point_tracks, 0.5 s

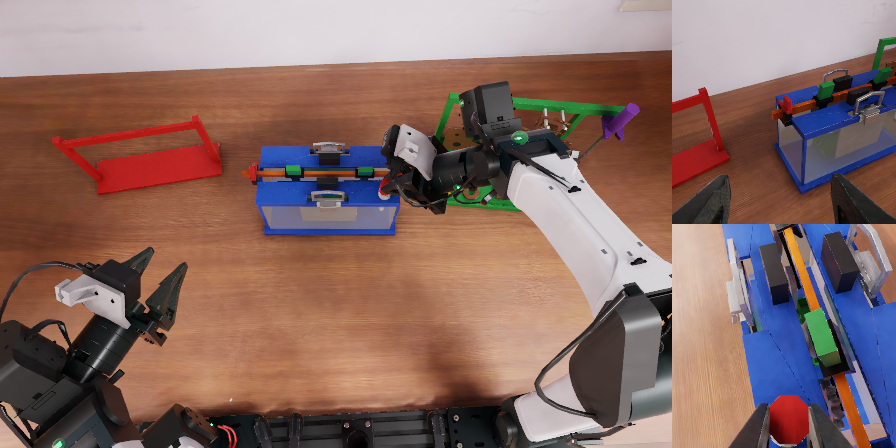R 87 -63 694, -73 10 68, 24 -89 39, 17. L -226 53 568, 40 -76 51, 91 39 -14, 47. Camera 797, 0 -35 -94
0: (459.4, 170.5, 0.612)
1: (388.1, 194.4, 0.686)
2: (392.5, 174.7, 0.701)
10: (101.3, 346.9, 0.507)
11: (185.4, 274.4, 0.563)
12: (141.9, 254.0, 0.573)

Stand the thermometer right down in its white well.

0: (460.3, 170.2, 0.610)
1: (389.4, 190.2, 0.686)
2: (391.6, 179.6, 0.694)
10: (101.3, 346.9, 0.507)
11: (185.2, 274.4, 0.563)
12: (142.1, 254.1, 0.573)
